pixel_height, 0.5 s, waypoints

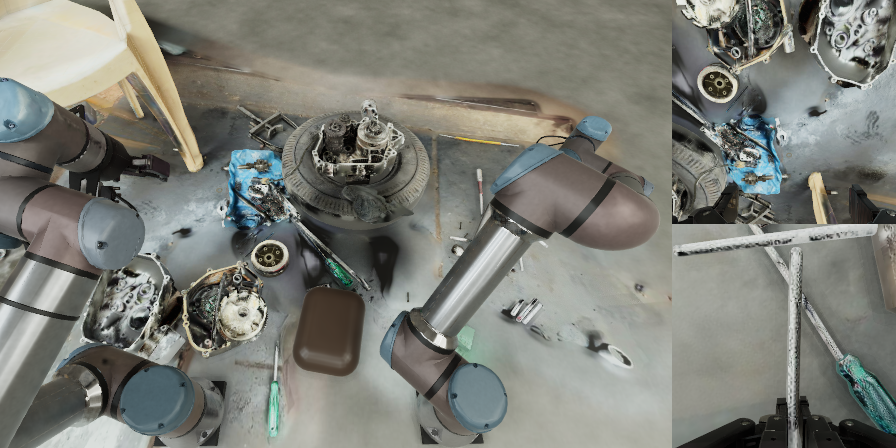R 684 926 731, 0 100 1, -75 0 66, 11. L -372 552 482, 1 89 46, -100 1 0, 88. Camera 980, 2 83 56, 100 -2 0

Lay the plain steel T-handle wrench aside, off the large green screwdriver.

R551204047499500500489
